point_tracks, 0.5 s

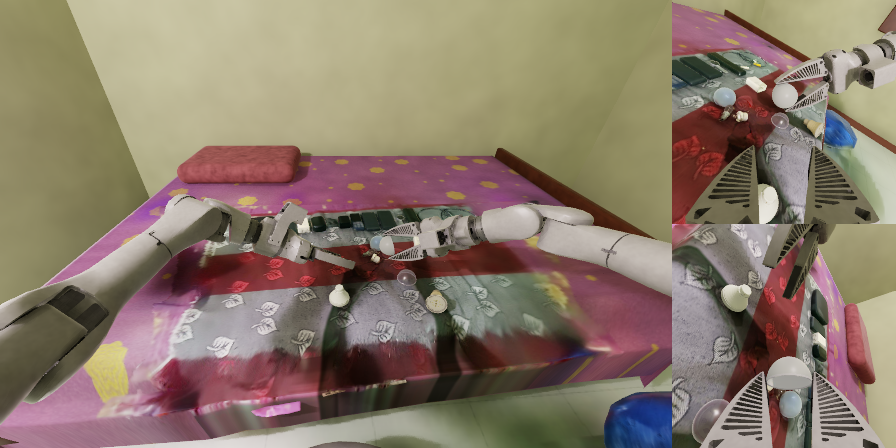R 163 62 795, -65 20 73, -22 -97 7, 60. L 17 99 734, 84 33 44, 42 12 -90, 73. Base. Camera 615, 0 -84 -54
0: (428.3, 238.3, 0.707)
1: (394.8, 258.6, 0.792)
2: (388.2, 231.7, 0.798)
10: (303.0, 247.7, 0.682)
11: (350.5, 264.8, 0.693)
12: (335.2, 256.6, 0.776)
base: (0.000, 0.000, 0.000)

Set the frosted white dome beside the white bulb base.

0: (428.1, 244.5, 0.703)
1: (388.2, 259.6, 0.777)
2: (387.5, 233.0, 0.788)
10: (304.6, 247.5, 0.689)
11: (354.1, 258.8, 0.691)
12: (338.7, 254.3, 0.781)
